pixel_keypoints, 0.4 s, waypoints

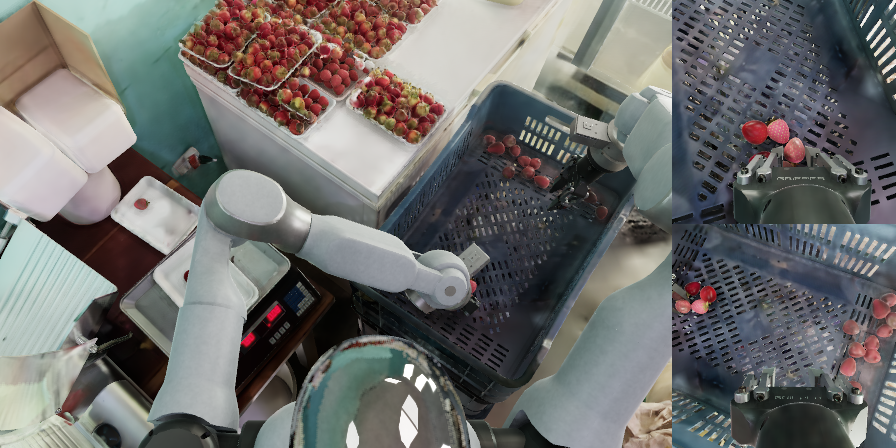R 454 -52 1152, -18 39 90, 27 -86 43, 43. L 284 164 1180, 38 24 89, 59 67 -44, 29. Camera 1277, -2 -44 -90

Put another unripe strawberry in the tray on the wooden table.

R747422500712484499715443501 L621600494637623495624601493
